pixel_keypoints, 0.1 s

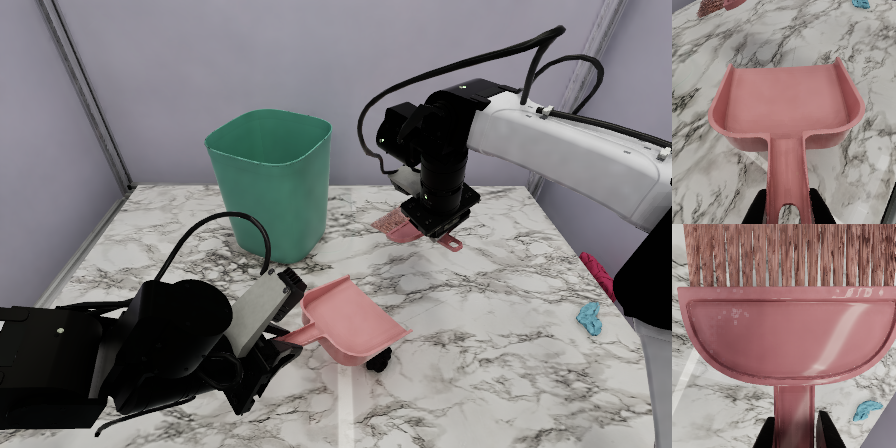R 173 14 600, 19 56 81, 84 -52 17, 22. L -62 155 454, 62 11 77, 62 53 -58, 21. Camera 568, 1 -77 -64

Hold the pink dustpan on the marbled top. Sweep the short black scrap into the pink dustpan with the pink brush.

R616419467599495481606483480 L340778426432738478423720447
